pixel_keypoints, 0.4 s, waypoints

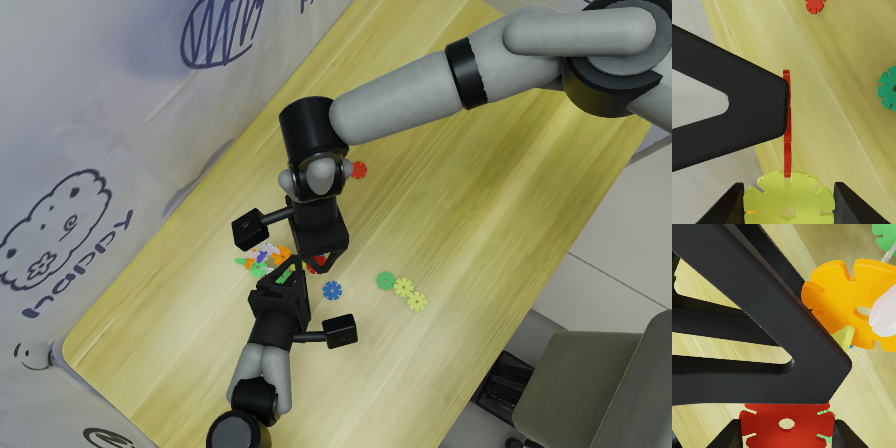R -23 50 727, 4 68 73, -26 -70 66, 32. L -58 65 735, 23 -74 63, 10 67 74, 31. Camera 875, 0 -19 -98

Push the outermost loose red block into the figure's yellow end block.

R475464502486571503479535499 L435675500461573484460561516
